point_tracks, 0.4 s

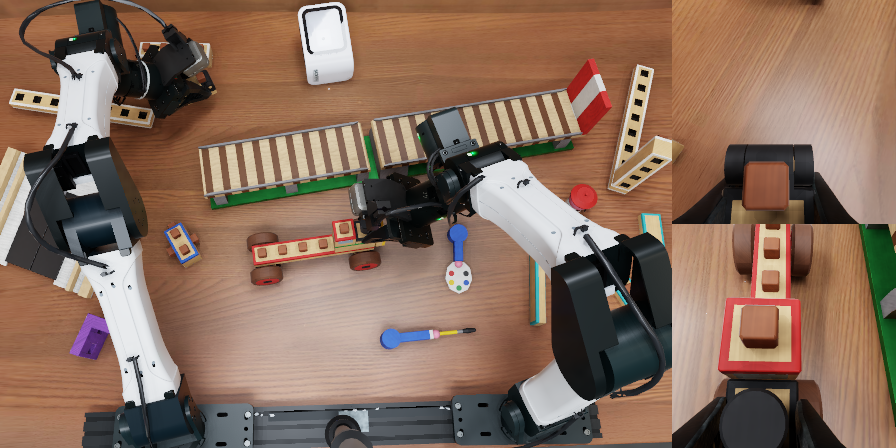R 48 8 845, -70 33 63, -15 -93 32, 30. L -235 -234 963, 63 -9 77, 45 85 -27, 31. Camera 910, 1 -31 -95
0: (432.4, 200.8, 0.768)
1: (370.7, 245.1, 0.836)
2: (365.1, 213.7, 0.853)
10: (135.7, 79.6, 0.871)
11: (204.9, 99.0, 0.956)
12: (193.5, 75.5, 0.970)

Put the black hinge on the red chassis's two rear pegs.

0: (434.4, 202.8, 0.772)
1: (371.2, 236.7, 0.846)
2: (369.1, 224.2, 0.852)
10: (151.9, 94.7, 0.803)
11: (222.7, 108.1, 0.889)
12: (218.9, 97.4, 0.894)
